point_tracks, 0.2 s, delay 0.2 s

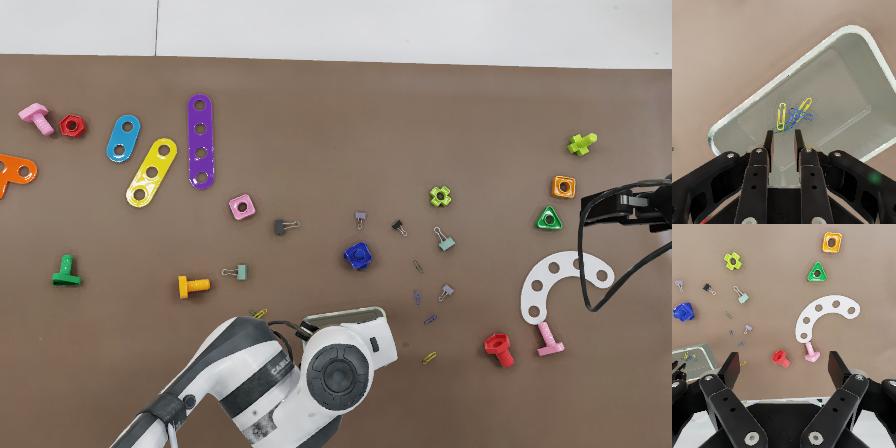R 357 -2 554, -4 17 98, 100 9 2, 88. L -7 219 807, -3 16 99, 88 48 -5, 23. Camera 883, 3 -15 -99
0: (696.8, 201.6, 0.436)
1: (574.8, 218.7, 0.553)
2: (657.6, 226.1, 0.555)
10: (333.8, 350.2, 0.689)
11: (342.4, 347.6, 0.806)
12: (322.3, 336.3, 0.809)

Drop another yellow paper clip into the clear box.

10: (323.7, 349.0, 0.651)
11: (333.7, 347.4, 0.768)
12: (313.8, 333.9, 0.770)
